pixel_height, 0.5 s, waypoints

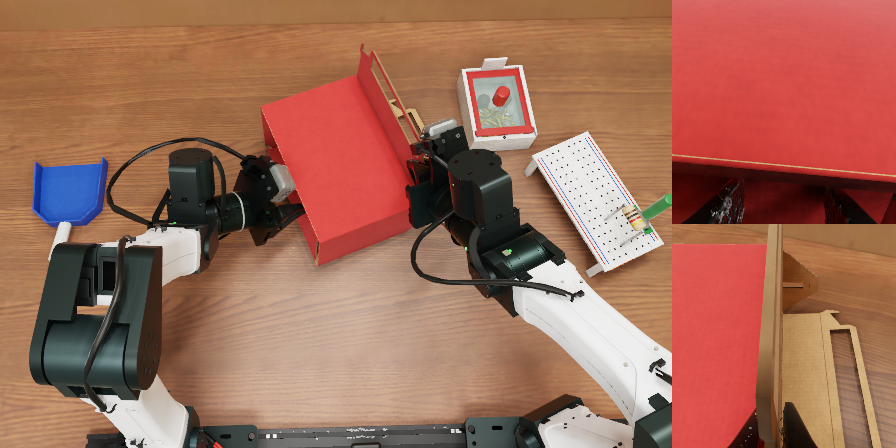R 112 736 346, -36 55 76, 92 5 39, 3. L -56 825 337, 84 39 37, 42 -3 -91, 39. Camera 910, 0 94 33, 100 0 0

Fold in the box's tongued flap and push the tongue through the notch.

R413169173499498500497 L231208098502498500501
